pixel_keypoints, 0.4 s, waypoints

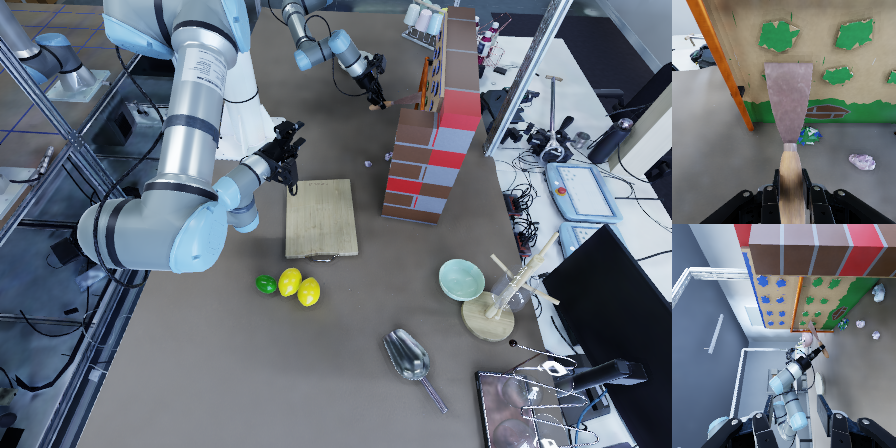R -102 -268 1012, 57 -65 50, -1 61 80, 55. L 194 -491 1416, 61 54 58, -19 81 -56, 28. Camera 1000, 1 -58 -82

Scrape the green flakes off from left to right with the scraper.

R438397500464350504466377497 L534285492549321498551317487
